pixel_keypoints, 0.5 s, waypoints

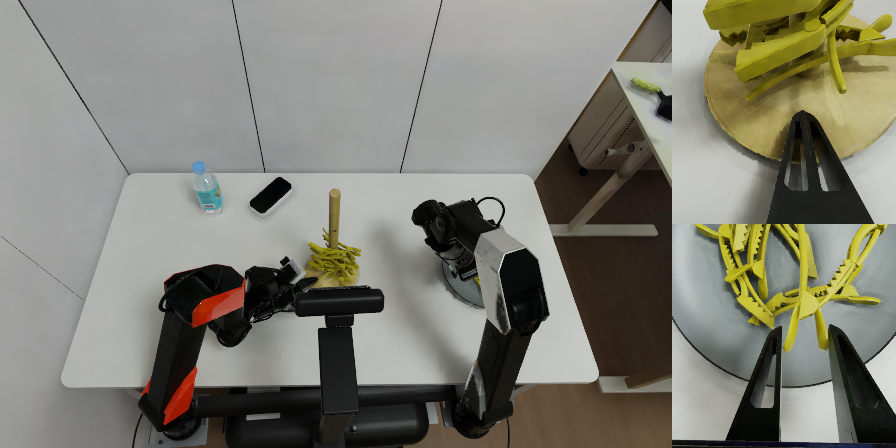R 316 93 970, 56 32 76, 23 82 -52, 23. L -56 142 1023, 74 -25 62, 58 70 -41, 0. Camera 953, 2 -54 -84

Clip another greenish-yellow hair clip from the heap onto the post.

R605580420601562446609568464 L436618510478599514473590515
